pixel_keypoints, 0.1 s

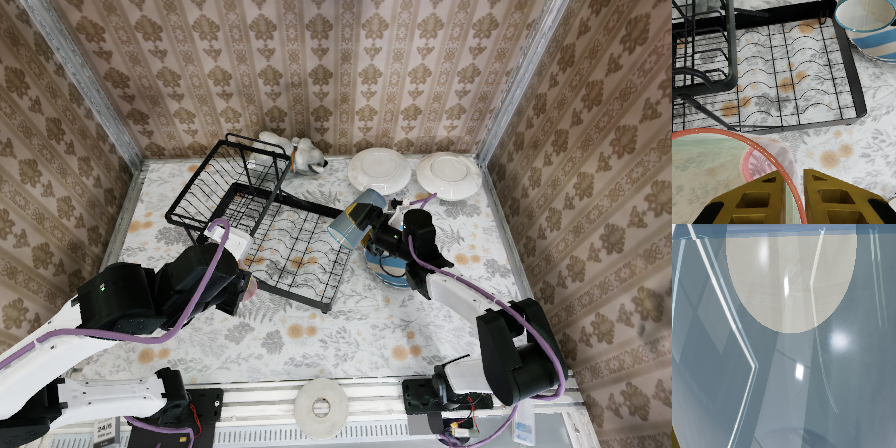R 43 -5 885, -75 -39 53, 28 55 79, 77. L -176 90 673, 26 -12 96, 91 36 -20, 8. Camera 924, 1 -56 -83

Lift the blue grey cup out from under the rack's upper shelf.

R565530485524483508526503470 L385598508422575513413569508
